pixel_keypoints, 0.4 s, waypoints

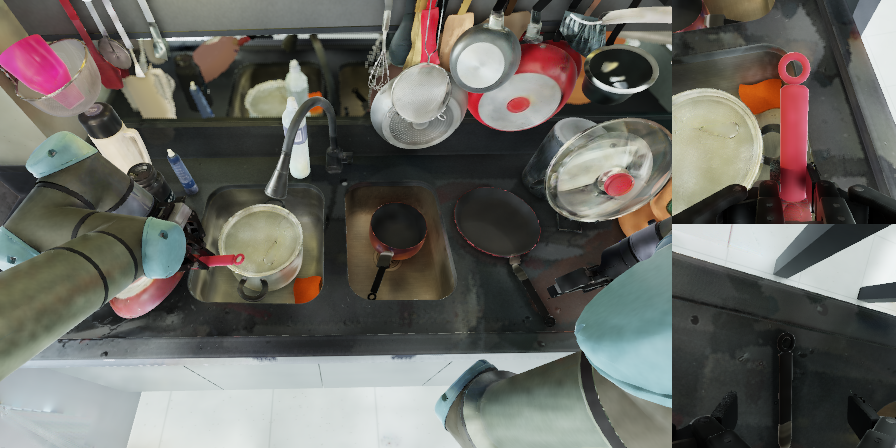R 468 135 713, -26 50 82, -94 6 -34, 88. L -269 73 713, 38 55 74, -18 83 -52, 22. Camera 922, 0 -55 -83

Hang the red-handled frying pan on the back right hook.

R783564500748594501708604499 L295453466358494473359481457
